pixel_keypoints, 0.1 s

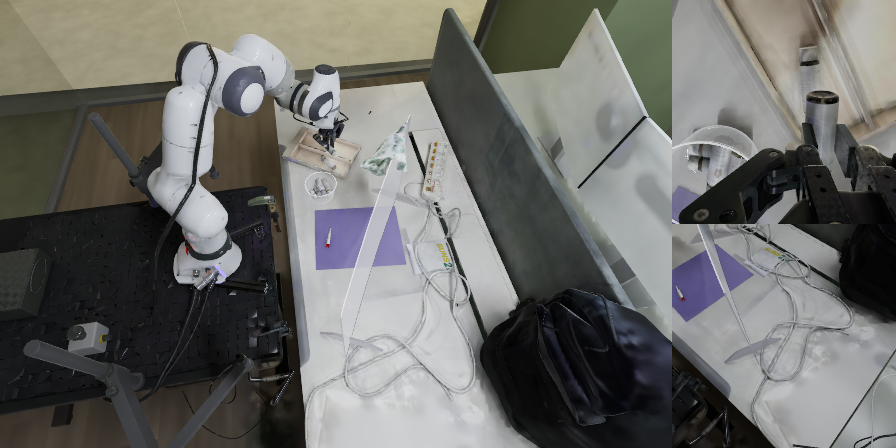R -26 -309 1425, 2 51 86, 81 -52 29, 21. Camera 1185, 0 -53 -85

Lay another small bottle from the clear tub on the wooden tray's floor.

R496345523494381523499378519
